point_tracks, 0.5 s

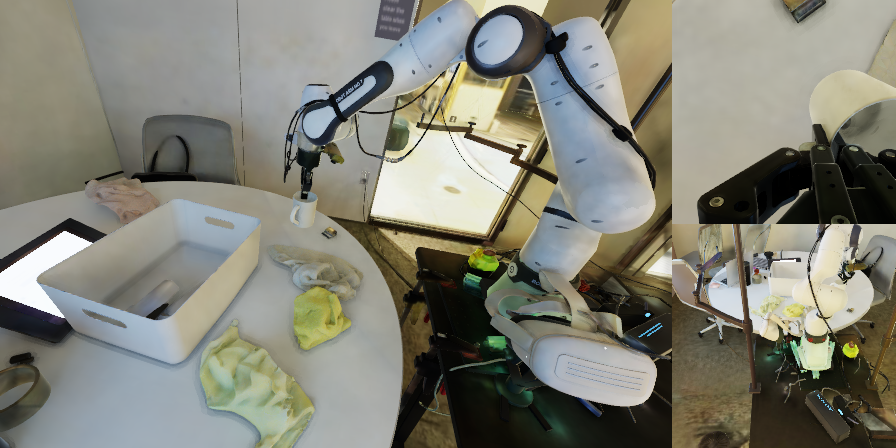R -109 -100 930, -17 83 54, 16 56 -81, 6. Camera 594, 14 -84 -53
0: (308.3, 162.1, 0.866)
1: (304.1, 193.4, 0.941)
2: (304.6, 196.9, 0.920)

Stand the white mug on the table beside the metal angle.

0: (310.8, 157.7, 0.956)
1: (306.9, 187.2, 1.027)
2: (307.3, 189.5, 1.010)
